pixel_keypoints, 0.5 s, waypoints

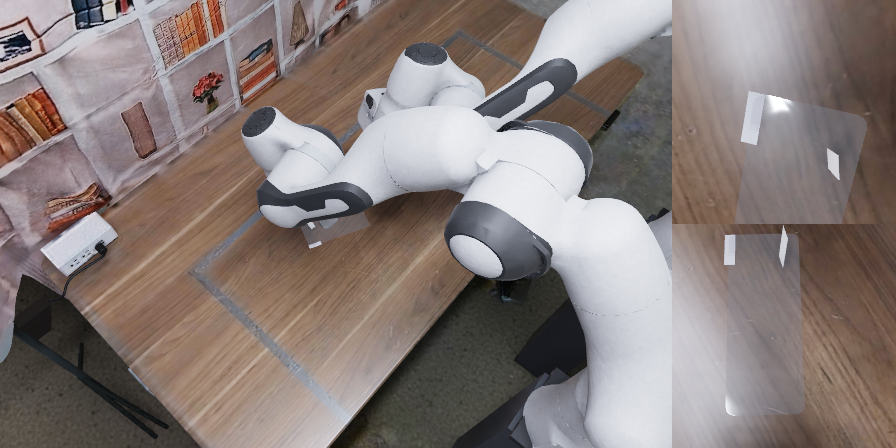R 86 -126 1110, -24 57 78, -36 -80 48, 0. L -49 -38 1132, 30 48 82, -54 -62 56, 30. Camera 1063, 0 -51 -86

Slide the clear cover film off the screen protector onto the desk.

R546359510531426508527415508 L451426517465460517480481514
